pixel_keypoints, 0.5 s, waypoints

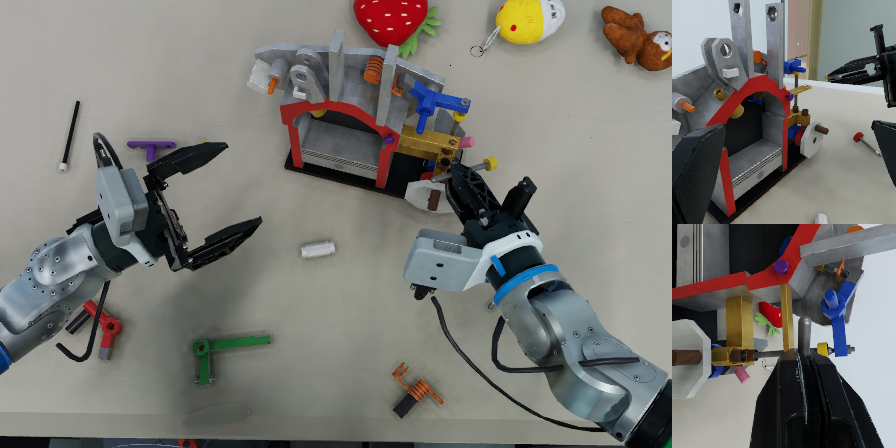R 117 -47 552, -35 -76 55, 12 -62 -78, 5. L -97 -36 532, 89 -45 7, 45 83 -33, 81. Camera 663, 0 -36 -93

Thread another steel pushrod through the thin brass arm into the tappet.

R732580464673415444674399446 L281529500419513499376378503
